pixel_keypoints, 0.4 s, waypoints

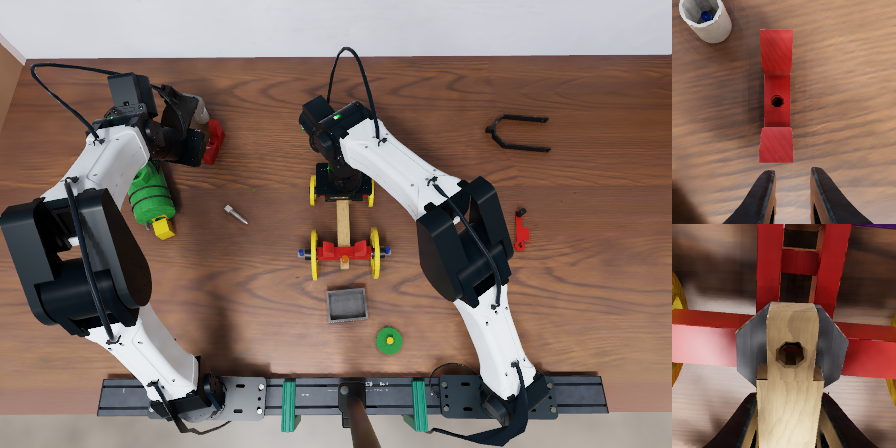R 13 -53 805, -2 36 93, 100 -2 2, 23. L -283 -157 801, 15 -14 98, 97 22 -12, 17. Camera 794, 0 -34 -94

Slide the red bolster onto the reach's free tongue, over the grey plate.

R508419500500461500513461500 L326377500366385501352380500
